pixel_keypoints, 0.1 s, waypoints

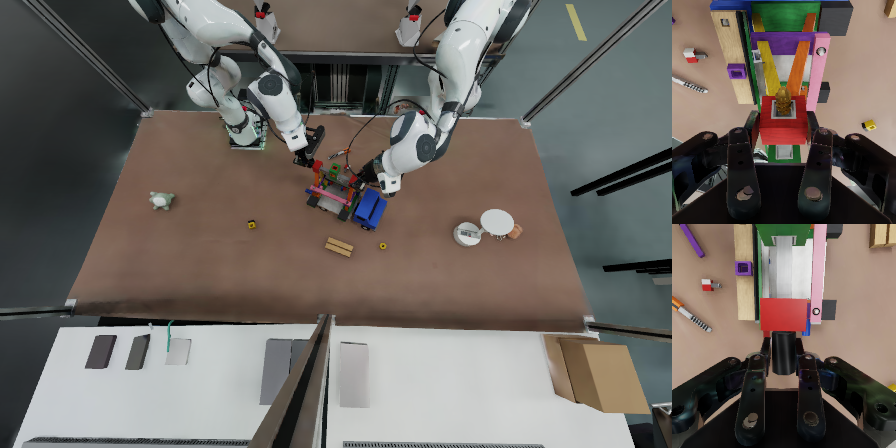R -112 -259 895, 19 34 92, -43 87 -24, 24. L 78 -175 862, -44 7 89, -44 85 -29, 41. Camera 1053, 0 -31 -95

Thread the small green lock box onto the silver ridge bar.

R467379502476407498474412503 L536423501518439507520433493
